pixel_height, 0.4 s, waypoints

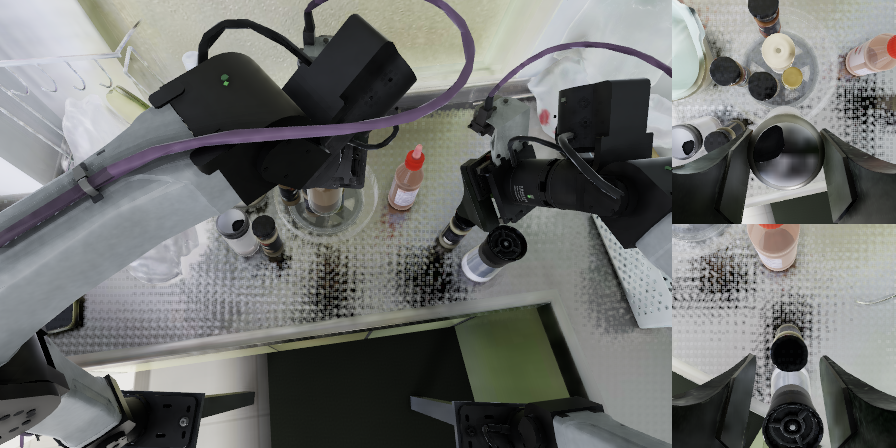R 217 459 255, -38 76 52, 81 0 59, 52. L -16 383 267, 6 73 68, 100 1 -10, 54. Camera 618, 0 91 42, 100 0 0

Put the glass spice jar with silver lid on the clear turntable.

R477208146499497501501 L326162236504499498485
